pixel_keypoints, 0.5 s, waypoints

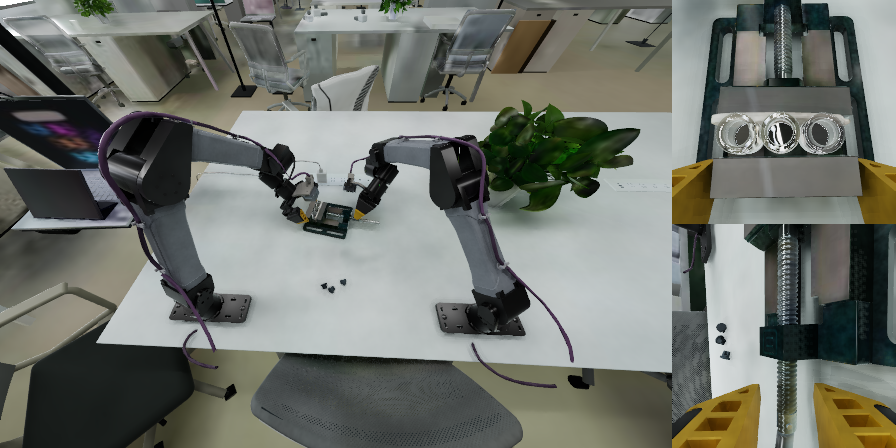R 72 -28 632, -57 81 15, 15 -8 99, 29. L -90 -50 655, 63 55 54, -25 81 -53, 80. Camera 554, -2 -55 -83

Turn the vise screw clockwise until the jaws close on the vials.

R551430445528478464529475483 L447445500468499494479462505
